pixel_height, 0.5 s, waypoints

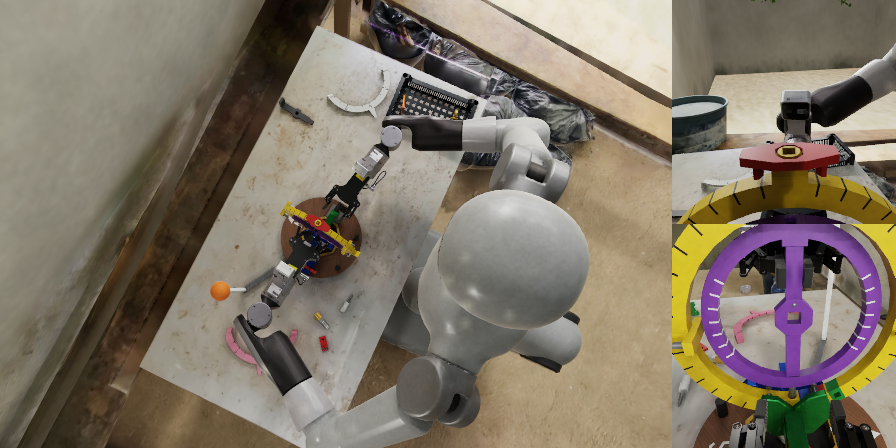R -6 1274 206, -62 17 -77, -78 -1 63, 49. L -54 1188 137, 52 20 83, 85 1 -53, 14. Camera 1434, 0 99 13, 100 0 0

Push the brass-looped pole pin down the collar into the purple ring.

R335211160500500501501 L318230245494500503486
